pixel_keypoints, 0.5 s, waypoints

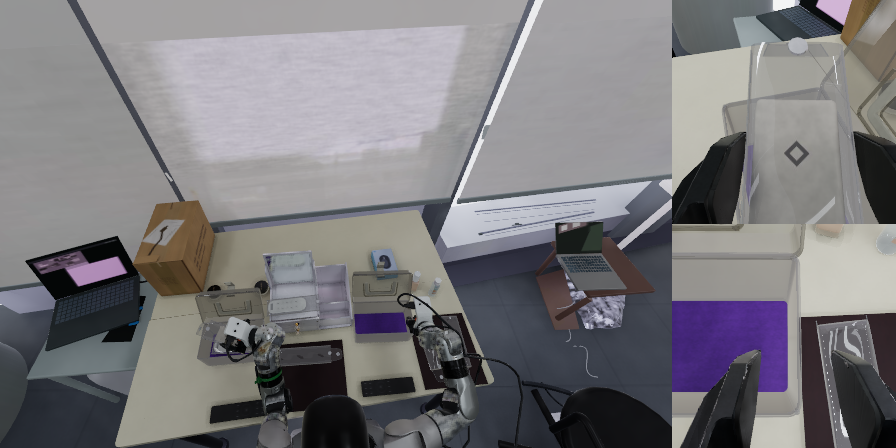R 255 308 980, -2 2 100, 100 -2 2, 37. L -331 334 913, -90 10 43, 20 -78 60, 55. Camera 1071, 0 -65 -76

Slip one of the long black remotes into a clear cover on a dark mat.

R590660500570642500585641500 L414651520388648509383676519
